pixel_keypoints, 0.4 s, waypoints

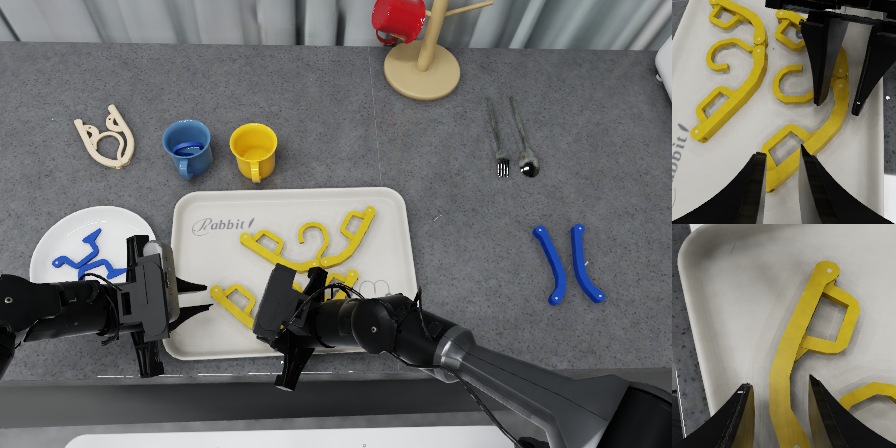R -94 146 720, -70 16 70, 25 -86 45, 28. L -181 97 652, 62 2 79, 17 97 -16, 19. Camera 745, 6 -46 -89

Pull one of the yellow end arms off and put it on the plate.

R482648520422680517433628520 L270627500362638499359586500
